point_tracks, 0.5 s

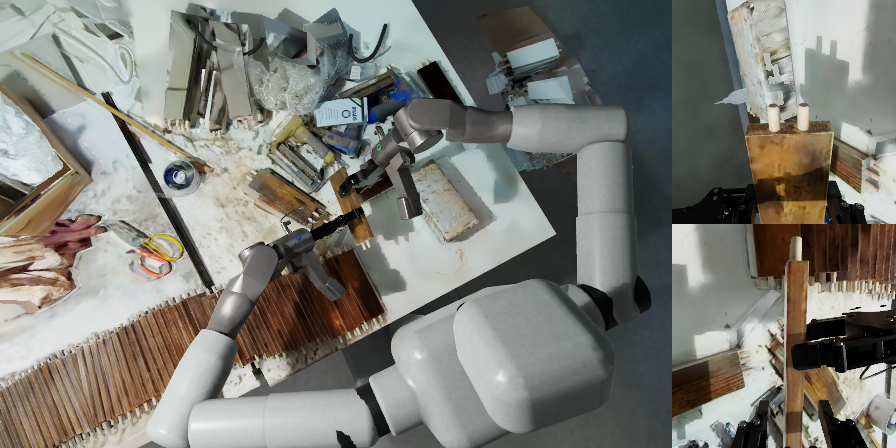R 36 -79 1085, -46 41 79, -79 22 -57, 42. L 36 -16 1093, 72 -37 59, -49 33 81, 59. Camera 1209, 0 -17 -99
0: (378.7, 164.3, 0.990)
1: (361.5, 188.1, 1.102)
2: (341.0, 192.9, 1.067)
10: (313.1, 236.8, 1.022)
11: (342.8, 222.8, 1.125)
12: (360.1, 211.2, 1.061)

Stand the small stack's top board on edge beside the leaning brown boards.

0: (376.3, 166.1, 0.998)
1: (352.9, 191.2, 1.099)
2: (346.3, 192.7, 1.087)
10: (313.3, 236.7, 1.022)
11: (347.2, 219.8, 1.108)
12: (355.5, 214.2, 1.077)
